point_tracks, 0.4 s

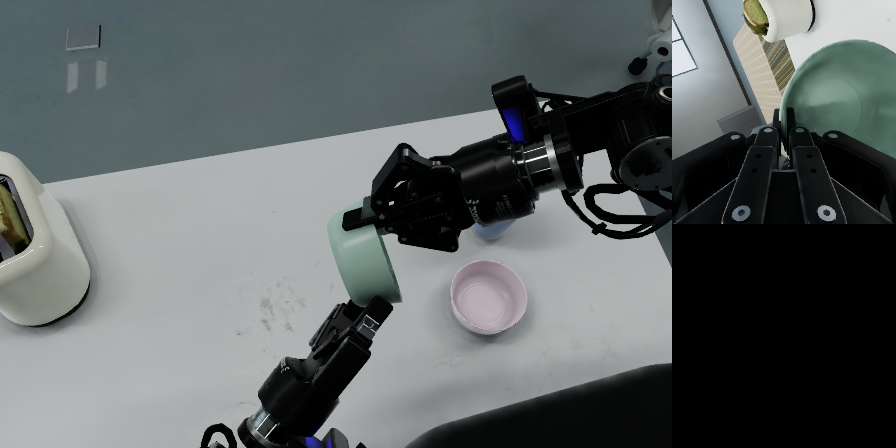R 21 -3 598, -87 26 42, 48 63 61, 6. L 45 71 640, 61 -79 -4, -7 -10 99, 83. Camera 914, 0 -47 -88
0: (476.0, 186.3, 0.548)
1: (351.0, 212.7, 0.590)
2: (363.4, 229.8, 0.606)
10: (309.7, 381.9, 0.645)
11: (372.7, 282.2, 0.691)
12: (386.7, 303.4, 0.589)

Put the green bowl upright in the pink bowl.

0: (472.3, 183.6, 0.546)
1: (349.4, 213.9, 0.591)
2: (359.2, 226.8, 0.603)
10: (308.9, 380.0, 0.644)
11: (371.5, 279.7, 0.688)
12: (385.1, 300.6, 0.588)
